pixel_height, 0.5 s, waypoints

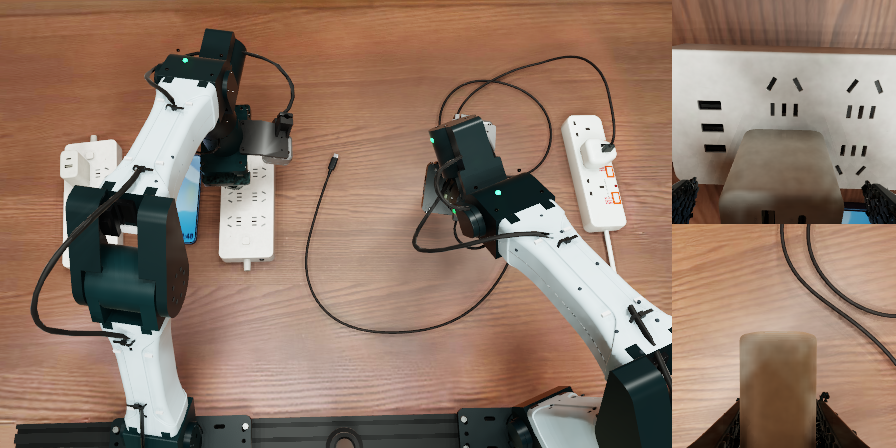R 173 784 310, 3 87 49, 99 3 -10, 27. L -156 833 364, 3 100 1, 3 1 -100, 73. Camera 905, 0 95 30, 100 0 0

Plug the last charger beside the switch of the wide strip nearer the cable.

R412200131530437488473 L246152153489476469501
